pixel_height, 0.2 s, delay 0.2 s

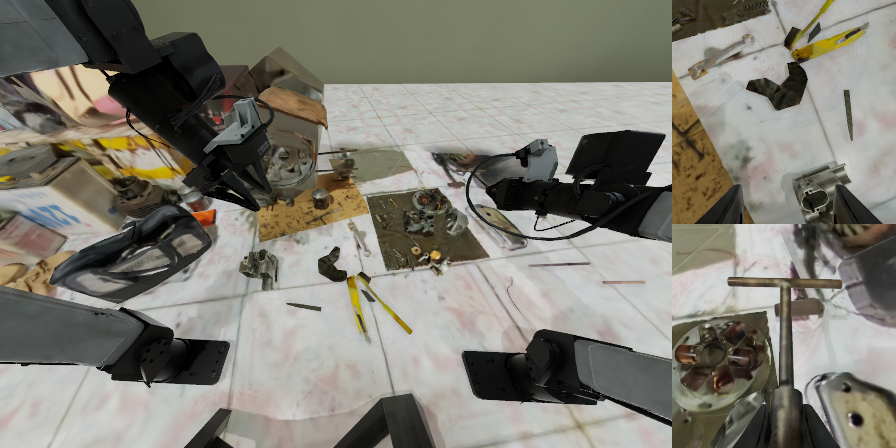R 384 321 358, -2 57 82, 100 2 1, 16. L -139 224 246, 54 83 -13, -21 -1 -98, 43. Camera 464, -1 78 63, 100 2 0

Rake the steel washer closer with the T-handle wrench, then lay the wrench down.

R521177165510517497484 L259195240500500500501
